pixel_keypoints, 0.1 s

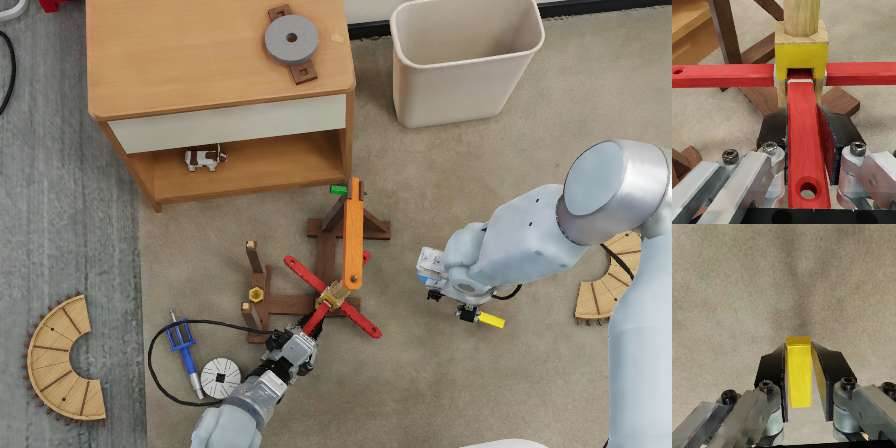R 251 162 1391, 16 38 91, 34 -89 31, 18. L -34 167 1369, 45 -55 70, 76 64 1, 18. Camera 1443, 0 -34 -94

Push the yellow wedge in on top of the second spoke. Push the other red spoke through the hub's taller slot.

R636603500634639502638624498 L450703501486642501479631501
